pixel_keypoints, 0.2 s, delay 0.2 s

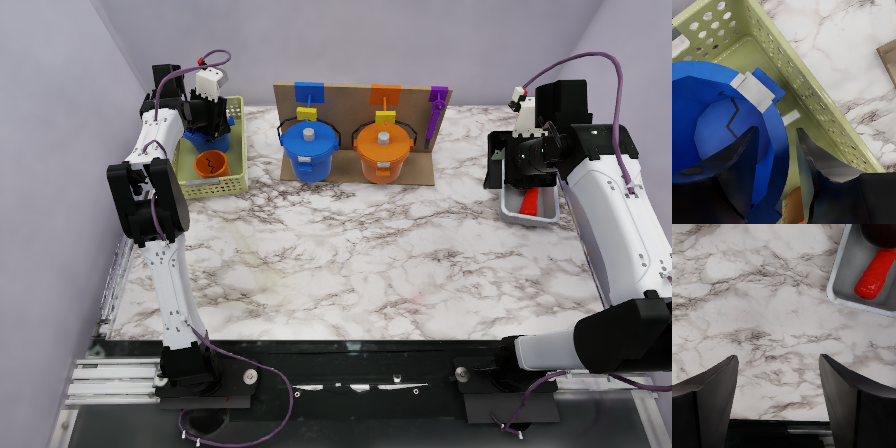R 333 -86 749, -2 -7 100, 100 -3 2, 66. L -302 -261 1003, 37 -29 88, 88 41 -23, 31. Camera 852, 0 -49 -87

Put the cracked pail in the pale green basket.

R701430500646436500692434500 L346342445391345449371333452
